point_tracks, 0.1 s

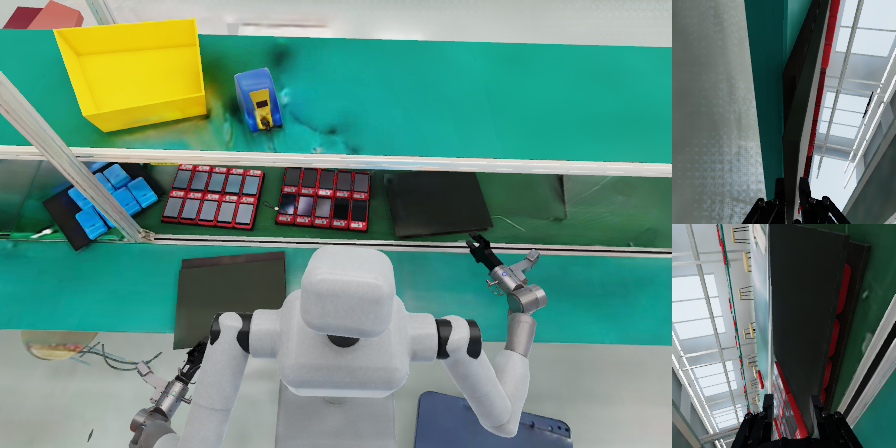R 441 51 1285, -37 -64 67, 2 72 69, 33. L -396 364 1220, 36 -69 63, -2 -68 -73, 12. Camera 1263, 1 -47 -88
0: (495.2, 266.0, 1.204)
1: (473.4, 234.0, 1.266)
2: (469.8, 245.4, 1.303)
10: (184.2, 378.2, 1.145)
11: (206.3, 339.4, 1.208)
12: (209.0, 344.2, 1.232)

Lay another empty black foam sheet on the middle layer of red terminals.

0: (495.2, 266.0, 1.204)
1: (473.4, 233.9, 1.266)
2: (469.8, 245.5, 1.304)
10: (182.5, 374.7, 1.130)
11: (205.2, 336.1, 1.194)
12: (206.9, 338.9, 1.209)
